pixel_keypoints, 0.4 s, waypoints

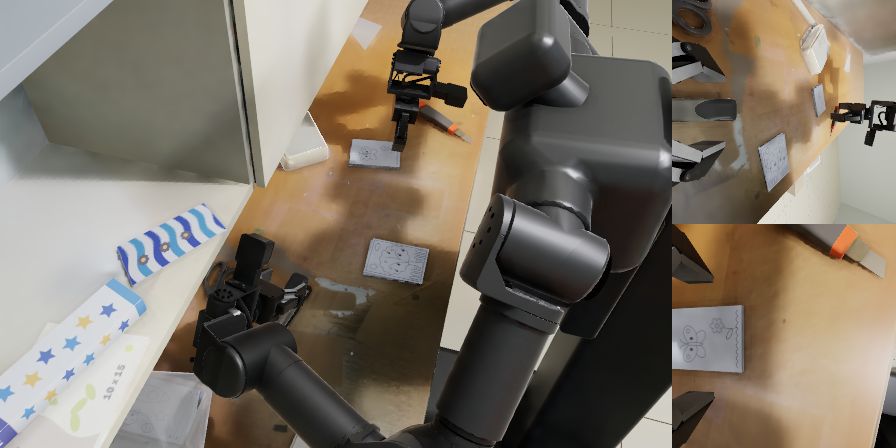R 145 -203 1411, -12 66 74, -11 73 -67, 105. L -93 108 1069, 40 -19 90, 88 35 -32, 65. Camera 962, 0 -67 -74

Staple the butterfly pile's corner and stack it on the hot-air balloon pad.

R583302489571341488570388491 L408617476466601478423572480
